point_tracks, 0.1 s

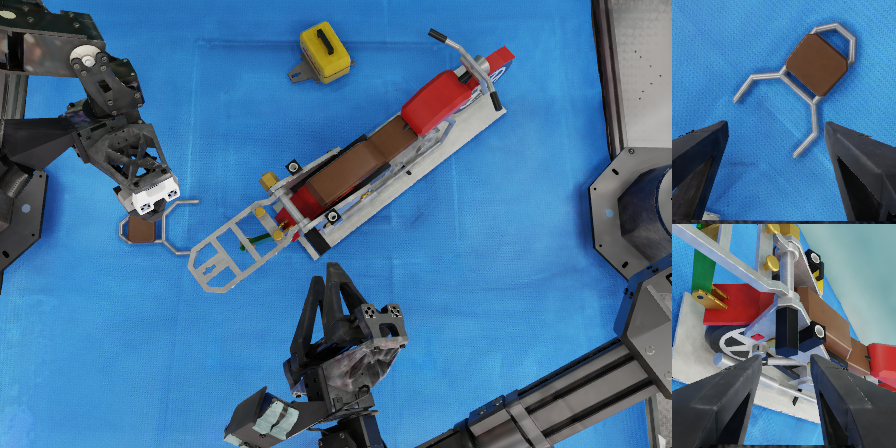R -13 59 514, -25 -85 47, 53 -53 -67, 26. L -234 -32 583, -9 58 81, -66 -65 39, 53. Camera 675, 4 -19 -98
0: (353.9, 394.9, 0.458)
1: (312.3, 289.3, 0.529)
2: (334.8, 269.4, 0.499)
10: (111.9, 121.1, 0.486)
11: (125.0, 178.3, 0.597)
12: (155.3, 216.4, 0.568)

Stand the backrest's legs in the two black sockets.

0: (354.2, 394.8, 0.458)
1: (312.1, 289.6, 0.530)
2: (335.3, 269.0, 0.498)
10: (124.9, 153.3, 0.491)
11: (133.8, 180.1, 0.608)
12: (150.9, 231.8, 0.586)
